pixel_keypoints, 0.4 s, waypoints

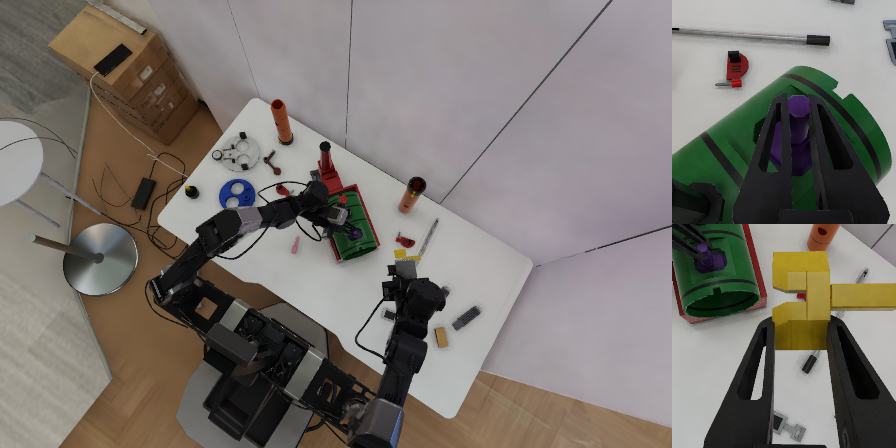R 162 109 960, 1 -59 81, 99 -11 -10, 27. L 53 24 1170, 86 42 29, -37 90 -23, 13. Camera 1323, 0 -26 -97

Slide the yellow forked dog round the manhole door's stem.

R572621500561566499569565502 L485480503517514503519506500
